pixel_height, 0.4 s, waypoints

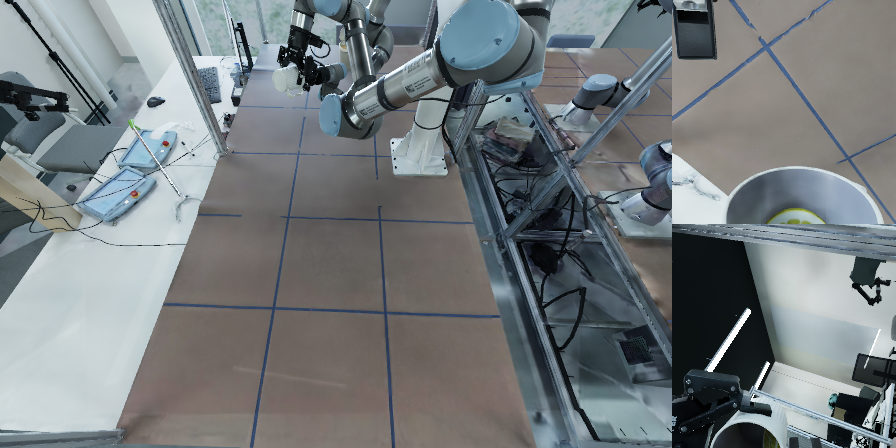R -158 672 1208, -58 -29 -76, -37 93 -7, 11. L -176 606 1082, -29 88 -38, 79 0 -61, 81. Camera 1024, 0 83 56, 100 0 0

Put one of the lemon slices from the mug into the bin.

R305083372470490488499 L290081418501499500486
